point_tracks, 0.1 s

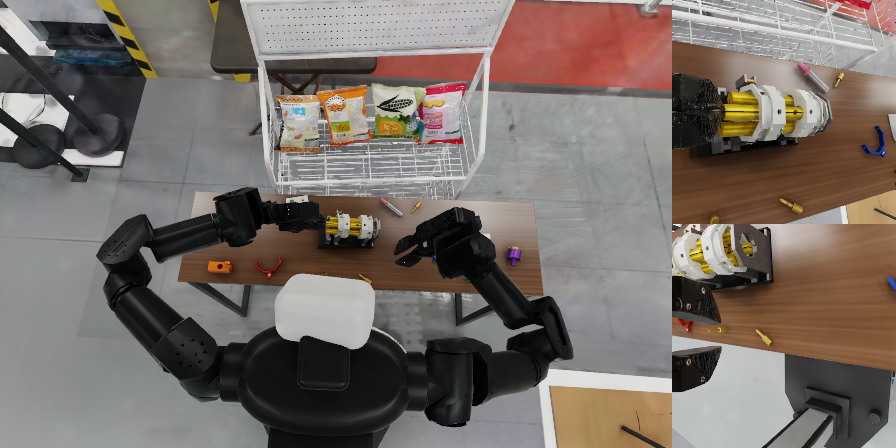R 178 96 1177, -51 41 75, 4 89 -46, 23. L -44 -3 1265, 56 11 82, -4 99 -11, 0. Camera 1327, -1 -35 -94
0: (426.0, 241.4, 1.087)
1: (397.0, 250.6, 1.187)
2: (398.6, 264.2, 1.167)
10: (297.0, 218.3, 1.166)
11: (321.7, 226.2, 1.263)
12: (321.9, 219.7, 1.266)

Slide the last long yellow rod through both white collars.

10: (299.7, 218.7, 1.167)
11: (324.3, 226.6, 1.264)
12: (324.6, 220.2, 1.266)
